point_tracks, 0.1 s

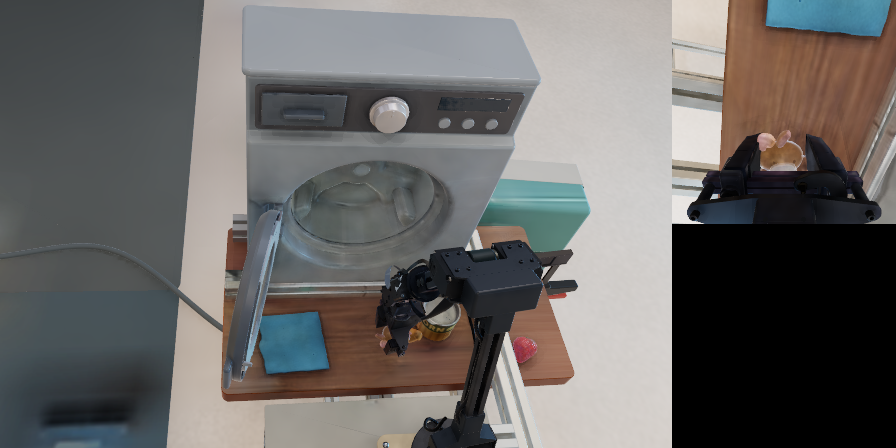R 85 183 972, -11 56 82, -27 -81 52, 37. Camera 922, 11 -61 -78
0: (401.9, 302.1, 0.873)
1: (393.0, 351.0, 0.957)
2: (382.2, 319.6, 0.987)

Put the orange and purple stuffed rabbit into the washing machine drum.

0: (400.1, 294.5, 0.855)
1: (388.8, 331.8, 0.952)
2: (383.1, 321.1, 0.961)
